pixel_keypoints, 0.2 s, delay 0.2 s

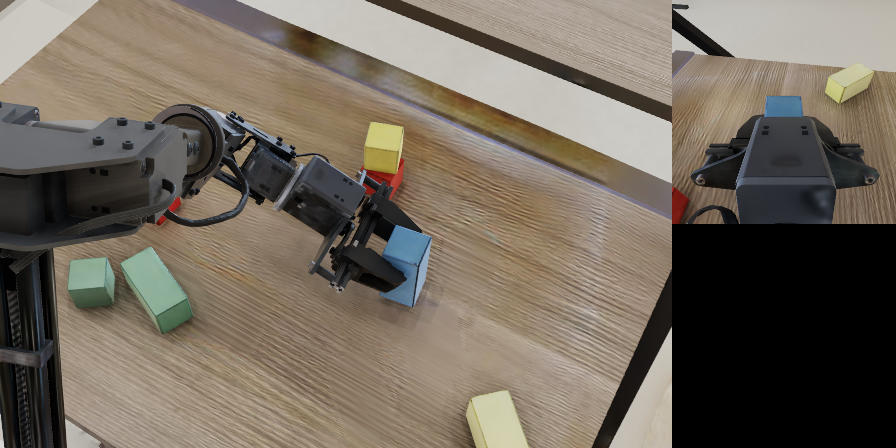R 45 25 633, 83 54 15, -39 75 -54, 29. Camera 585, 0 -58 -81

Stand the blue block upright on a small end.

R429432514567530510552584522
